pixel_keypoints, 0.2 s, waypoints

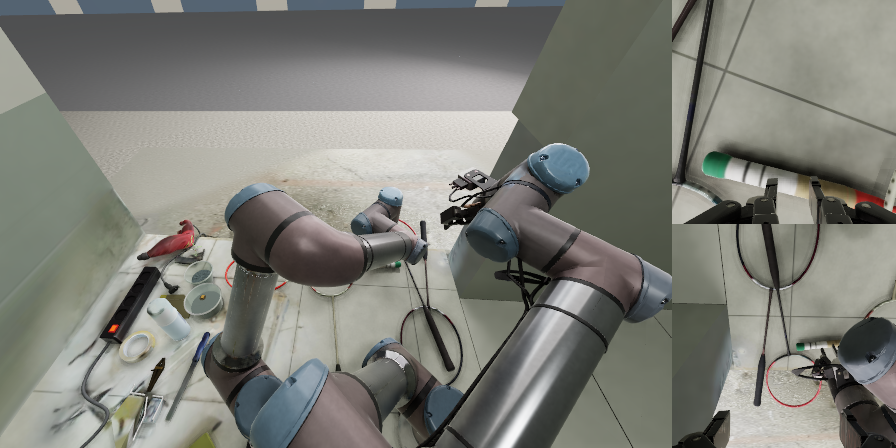R 323 6 697, -2 28 96, -100 -6 0, 88. L 172 135 1062, 0 72 69, -95 21 -21, 27. Camera 913, 2 -70 -72

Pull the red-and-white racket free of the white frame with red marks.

L514510522505545518518538525
